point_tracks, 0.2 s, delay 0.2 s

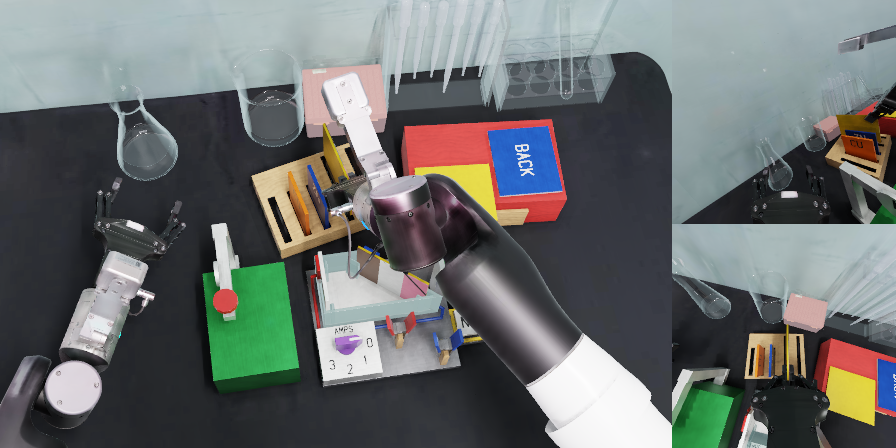R 16 -53 1091, -22 -21 95, 93 -33 14, 4. L -236 -28 1066, 22 -85 48, 90 36 23, 69. Camera 1084, 0 -42 -91
0: (373.3, 200.0, 0.977)
1: (339.9, 185.3, 1.089)
2: (357.6, 179.1, 1.093)
10: (111.4, 287.2, 1.008)
11: (179.2, 214.7, 1.076)
12: (110.2, 187.9, 1.056)

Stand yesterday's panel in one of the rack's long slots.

0: (372.2, 200.9, 0.977)
1: (339.8, 185.9, 1.090)
2: (354.5, 180.7, 1.093)
